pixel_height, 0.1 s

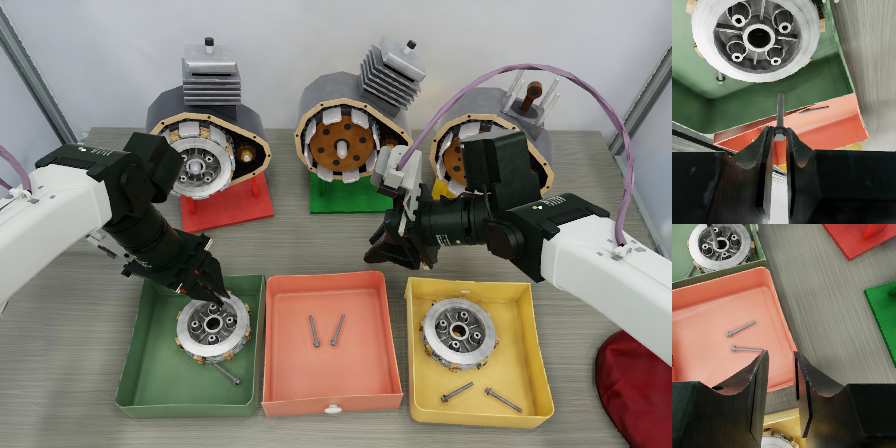R 55 530 363, -85 46 25, 26 -4 96, 18. L -169 590 321, 19 98 3, 41 -11 90, 9. Camera 709, 0 80 60, 100 0 0

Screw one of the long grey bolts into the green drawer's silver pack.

R375254171495496501501 L214292120506505526491
